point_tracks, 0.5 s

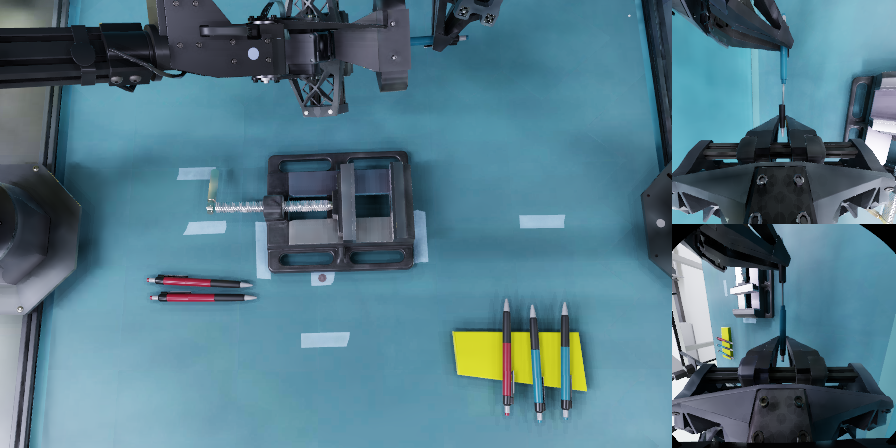R 128 -230 719, -27 65 70, -1 -73 68, 8. L 10 -219 722, 37 -30 88, 7 95 29, 8. Camera 782, -4 -22 -98
0: (485.5, -62.6, 0.634)
1: (442.4, 41.7, 0.709)
2: (439.4, 29.7, 0.729)
10: (303.3, 47.9, 0.616)
11: (344.8, 56.5, 0.726)
12: (343.3, 32.7, 0.718)

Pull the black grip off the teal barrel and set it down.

0: (485.1, -61.8, 0.634)
1: (441.4, 40.5, 0.712)
2: (439.3, 32.0, 0.725)
10: (314.9, 48.1, 0.617)
11: (354.3, 53.7, 0.726)
12: (353.4, 36.7, 0.720)
